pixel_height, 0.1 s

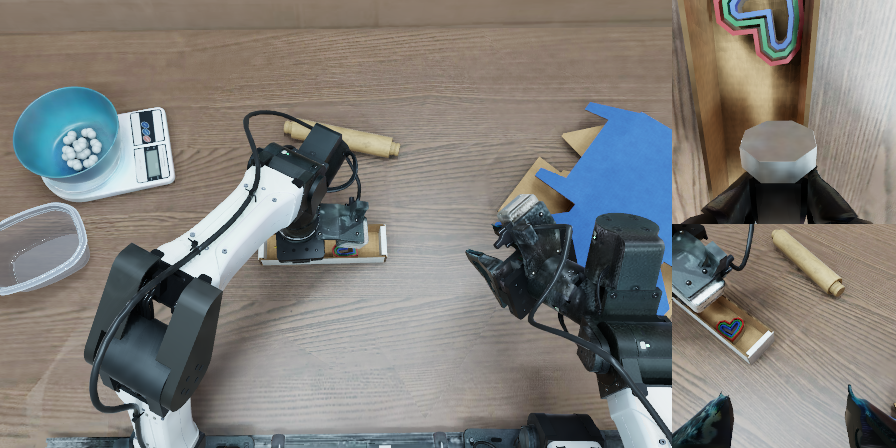R 185 683 230, -55 58 60, 75 2 66, 49. L -61 833 283, 0 100 0, 7 0 -100, 20. Camera 900, -1 93 36, 100 1 0

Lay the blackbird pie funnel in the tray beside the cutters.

R488245217500500500501 L303238061499504501494
